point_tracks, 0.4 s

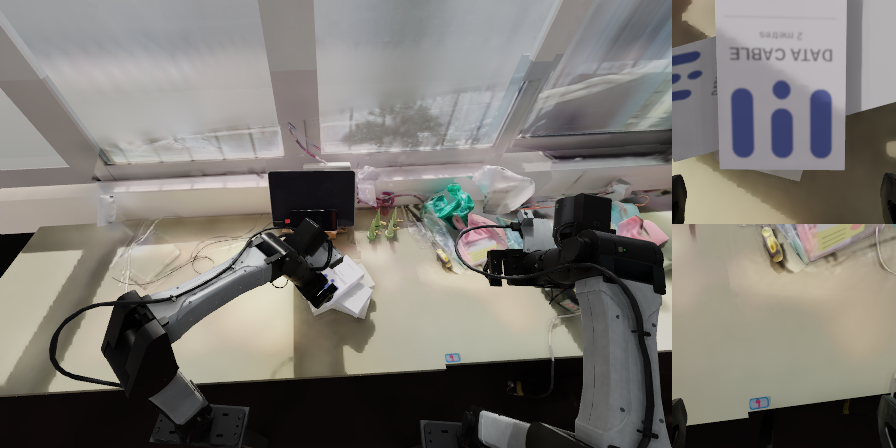R 363 98 598, 4 23 97, 100 2 -5, 98. L -50 157 756, 28 42 86, 65 57 -50, 98. Camera 836, 0 -65 -76
0: (551.2, 266.5, 0.481)
1: (482.4, 270.4, 0.601)
2: (541.1, 272.2, 0.595)
10: (298.9, 271.1, 0.652)
11: (331.5, 300.0, 0.726)
12: (303.6, 269.3, 0.785)

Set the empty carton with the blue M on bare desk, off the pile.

10: (300.9, 276.6, 0.673)
11: (332.6, 304.2, 0.746)
12: (305.5, 273.7, 0.806)
